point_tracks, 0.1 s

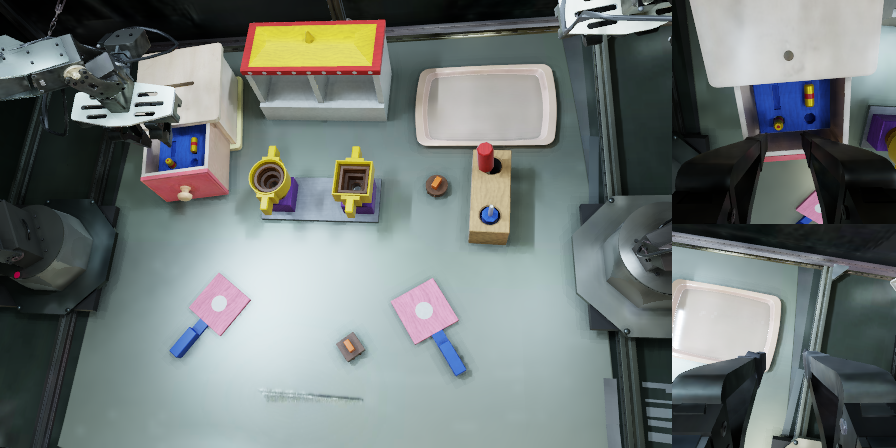R 331 -240 707, 13 -9 99, 98 -15 -14, 26. L -276 -128 876, 18 27 95, 98 -2 -19, 27. Camera 854, -18 -34 -92
0: (640.1, 3.0, 0.589)
1: (582.0, 35.1, 0.711)
2: (620.8, 27.8, 0.704)
10: (114.3, 105.1, 0.763)
11: (171.5, 140.5, 0.872)
12: (143.3, 141.9, 0.881)

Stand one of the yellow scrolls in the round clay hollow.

0: (640.1, 3.0, 0.589)
1: (582.0, 35.0, 0.711)
2: (620.7, 27.7, 0.704)
10: (112.0, 108.8, 0.775)
11: (168.3, 148.7, 0.881)
12: (141.4, 149.2, 0.890)
